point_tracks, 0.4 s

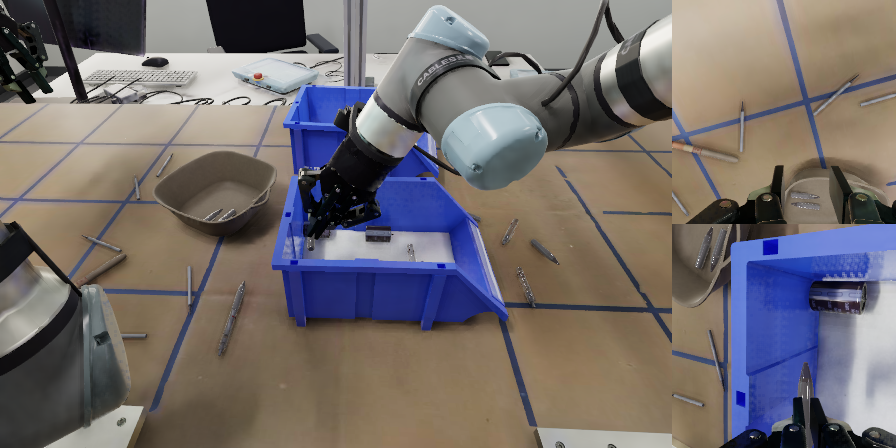R -30 7 570, -49 66 58, 87 36 33, 8. L -504 -222 641, 24 73 64, 31 -68 67, 34. Camera 508, -2 -74 -67
0: (357.8, 169.5, 0.501)
1: (307.6, 225.5, 0.565)
2: (324.2, 232.1, 0.575)
10: (-24.7, 14.1, 0.565)
11: (48.5, 84.6, 0.659)
12: (21.9, 98.9, 0.623)

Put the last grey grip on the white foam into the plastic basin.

0: (360.2, 152.8, 0.484)
1: (310.6, 213.1, 0.551)
2: (323.0, 218.2, 0.557)
10: (-24.7, 14.2, 0.565)
11: (48.4, 84.6, 0.659)
12: (22.0, 98.9, 0.623)
